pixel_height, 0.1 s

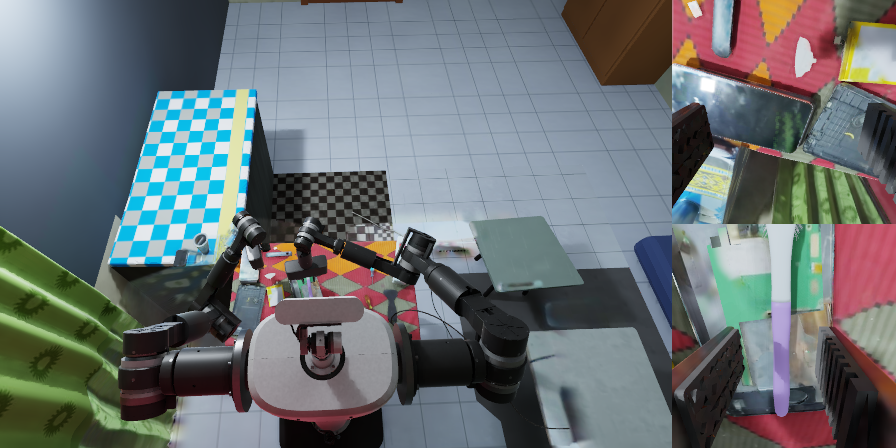R -101 1358 549, 0 100 0, 98 0 19, 34. L -284 1290 602, 0 100 0, 30 0 -95, 69. Camera 1426, 0 86 50, 100 0 0

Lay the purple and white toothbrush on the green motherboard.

done
